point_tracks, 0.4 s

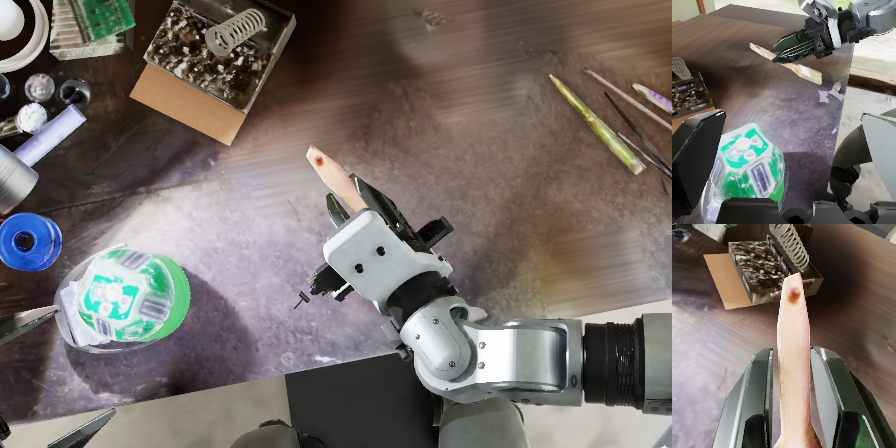R 10 -24 765, -47 -72 50, 77 -62 -16, 19. L -192 105 675, 85 -46 25, 50 86 -11, 81. Camera 859, -3 -10 -100
0: (423.6, 306.0, 0.705)
1: (330.1, 209.4, 0.769)
2: (366.6, 180.1, 0.762)
10: (-84.3, 453.2, 0.645)
11: (106.6, 428.1, 0.670)
12: (42.4, 307.6, 0.681)

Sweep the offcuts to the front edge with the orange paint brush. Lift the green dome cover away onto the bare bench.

0: (491.0, 225.0, 0.702)
1: (422.2, 154.4, 0.797)
2: (442.4, 142.9, 0.796)
10: (-84.2, 453.1, 0.645)
11: (107.1, 428.8, 0.670)
12: (42.0, 306.8, 0.681)
